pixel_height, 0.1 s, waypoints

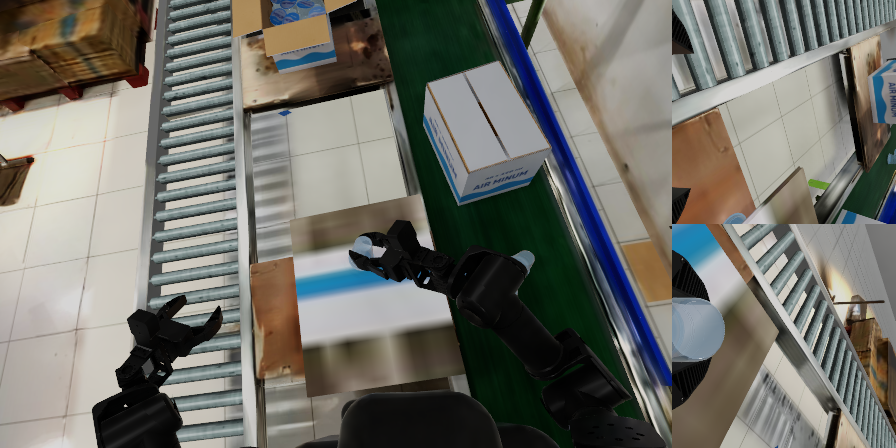R -86 853 282, -78 46 42, 55 19 81, 42. L -462 847 166, 24 56 79, 96 -1 -28, 94. Camera 1032, -15 92 37, 99 16 0

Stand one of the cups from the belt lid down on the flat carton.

R331261174512479485482
